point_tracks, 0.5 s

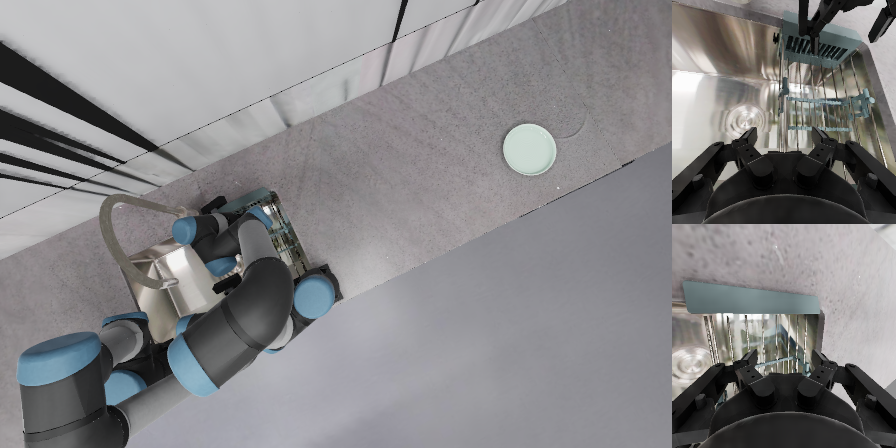R -299 -17 1172, 42 -13 90, 79 -42 -44, 85. L -318 172 1196, -5 -46 89, 88 -45 -18, 85. Camera 1422, -1 -9 -100
0: (227.4, 223.5, 1.065)
1: (241.8, 225.5, 1.195)
2: (262.0, 212.8, 1.150)
10: (241.0, 292.9, 1.089)
11: (260.0, 265.5, 1.186)
12: (236.0, 277.7, 1.206)

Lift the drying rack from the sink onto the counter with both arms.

0: (227.4, 223.5, 1.065)
1: (245.5, 223.2, 1.187)
2: (258.1, 215.3, 1.158)
10: (240.4, 292.8, 1.090)
11: (254.7, 267.8, 1.191)
12: (239.8, 275.3, 1.203)
